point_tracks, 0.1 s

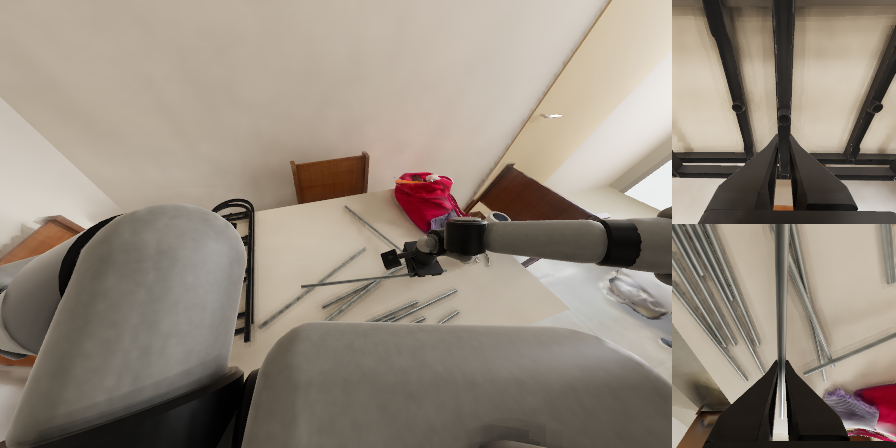R 227 147 558, -1 69 73, -12 -72 68, 8. L -446 93 684, -2 69 72, 28 70 -66, 12. Base. Camera 599, 2 -69 -72
0: (427.1, 249.5, 0.471)
1: (414.4, 277.6, 0.549)
2: (410.7, 269.2, 0.568)
10: (196.1, 227.3, 0.598)
11: (212.7, 253.2, 0.674)
12: (214.0, 246.3, 0.695)
base: (0.000, 0.000, 0.000)

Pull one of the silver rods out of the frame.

0: (427.1, 249.4, 0.471)
1: (413.9, 276.3, 0.552)
2: (411.2, 270.3, 0.565)
10: (196.9, 229.0, 0.604)
11: (213.4, 253.2, 0.684)
12: (214.2, 248.9, 0.697)
